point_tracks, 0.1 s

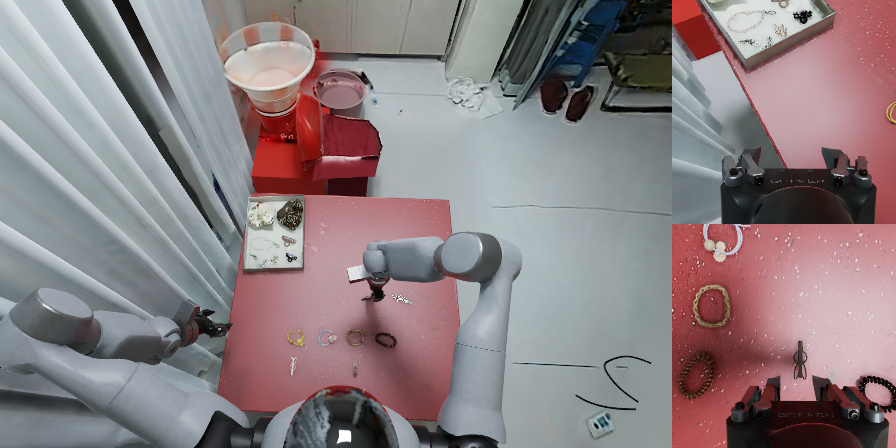R 124 234 1333, 1 47 88, -18 -87 46, 35. L -353 292 1254, 25 6 97, 85 46 -25, 71. Camera 1357, -1 -46 -89
0: (376.1, 282.6, 1.227)
1: (375.3, 302.9, 1.320)
2: (371.6, 287.1, 1.346)
10: (200.1, 325.4, 1.138)
11: (233.9, 325.9, 1.243)
12: (211.0, 310.6, 1.265)

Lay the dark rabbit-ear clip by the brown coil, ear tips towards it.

0: (374.9, 280.6, 1.229)
1: (374.0, 300.8, 1.323)
2: (370.4, 285.2, 1.347)
10: (200.1, 325.3, 1.138)
11: (233.8, 325.8, 1.243)
12: (210.9, 310.5, 1.265)
